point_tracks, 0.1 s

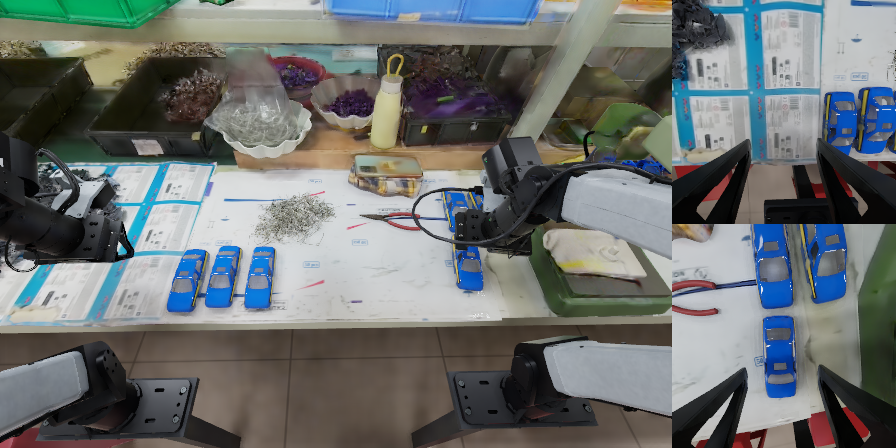R 274 38 597, 5 33 94, 99 9 -9, 76. L -393 48 531, -1 34 94, 100 -2 2, 69. Camera 552, 2 -63 -77
0: (507.6, 222.9, 0.484)
1: (452.8, 241.5, 0.602)
2: (504.5, 246.5, 0.593)
10: (44.9, 229.5, 0.418)
11: (132.7, 251.4, 0.532)
12: (79.7, 252.7, 0.530)

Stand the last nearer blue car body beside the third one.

0: (507.3, 226.0, 0.488)
1: (451.2, 243.8, 0.604)
2: (502.1, 248.4, 0.599)
10: (45.0, 229.5, 0.418)
11: (132.9, 251.3, 0.532)
12: (79.7, 252.6, 0.531)
